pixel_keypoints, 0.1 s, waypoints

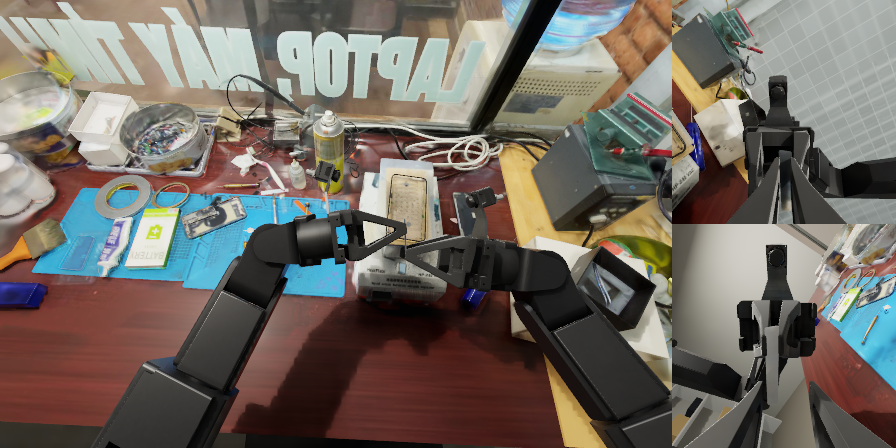R 106 43 421, -99 -12 2, 2 1 100, 34. L 84 7 412, 99 -12 0, -1 -1 -100, 8. Base. Camera 630, 0 -49 -87

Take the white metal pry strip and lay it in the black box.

R658559499578547492568540503 L476523497563507508560507489 B500500500
